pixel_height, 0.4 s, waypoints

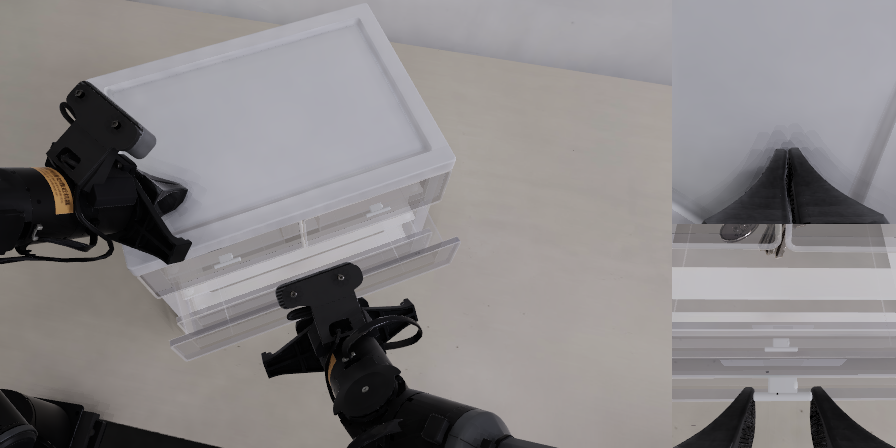R -11 603 188, -22 75 63, 93 -2 35, 28. L -161 465 264, 43 76 49, 77 -2 -64, 0. Camera 708, 0 89 45, 100 0 0

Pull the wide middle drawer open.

R353364105495500497489 L171198239499500501500
